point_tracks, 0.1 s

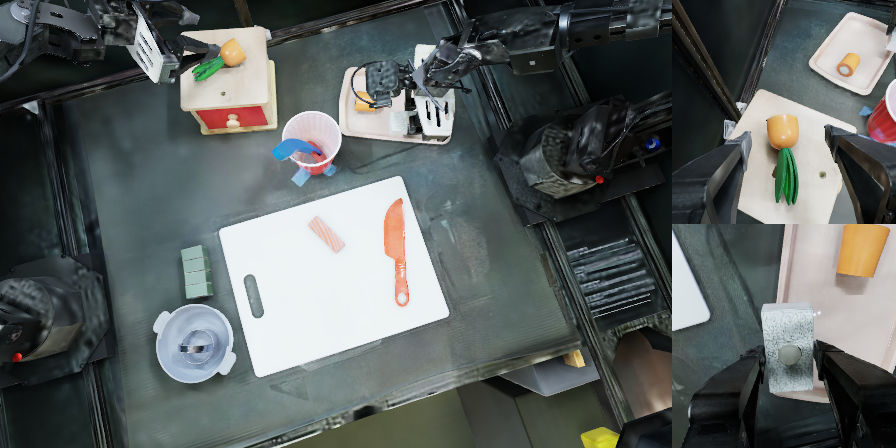R 134 -186 698, -20 19 96, -5 -98 18, 35. L -201 -287 586, 69 -32 65, 54 83 -17, 57. Camera 723, 0 -20 -98
0: (441.6, 84.6, 0.583)
1: (412.1, 134.8, 0.693)
2: (409.5, 105.9, 0.703)
10: (118.8, 33.6, 0.508)
11: (215.0, 53.1, 0.580)
12: (190.5, 15.1, 0.593)

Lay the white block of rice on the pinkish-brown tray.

0: (446.8, 63.6, 0.608)
1: (417.7, 105.4, 0.722)
2: (418.3, 95.6, 0.726)
10: (118.9, 33.4, 0.508)
11: (215.2, 53.1, 0.580)
12: (190.5, 14.9, 0.593)
